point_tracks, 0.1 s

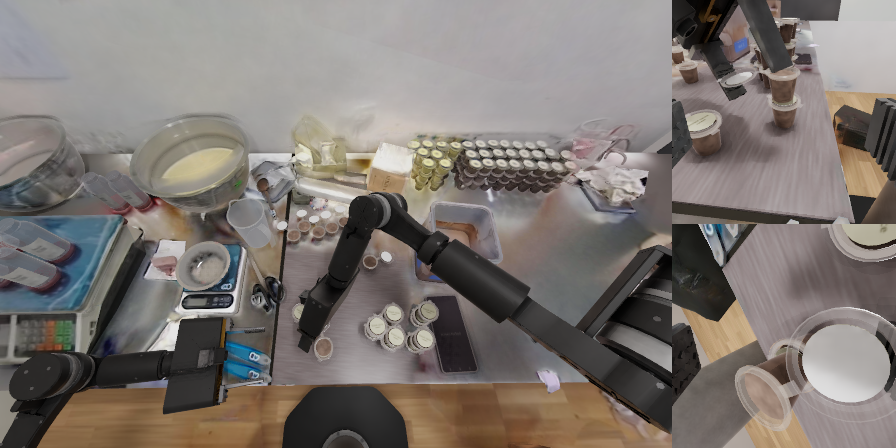R -42 220 521, -31 84 44, 42 -29 86, 79. L -150 249 481, 98 0 22, 12 85 -52, 80. Camera 631, 1 -52 -85
0: (333.8, 287.9, 0.468)
1: (303.1, 347.3, 0.478)
2: (326.8, 315.6, 0.564)
10: (188.3, 361.8, 0.455)
11: (256.3, 385.2, 0.455)
12: (258.7, 326.7, 0.507)

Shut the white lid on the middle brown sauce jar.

0: (332.4, 285.3, 0.460)
1: (301.2, 345.9, 0.470)
2: (325.8, 313.8, 0.556)
10: (188.4, 361.8, 0.455)
11: (256.3, 385.2, 0.455)
12: (258.8, 326.7, 0.507)
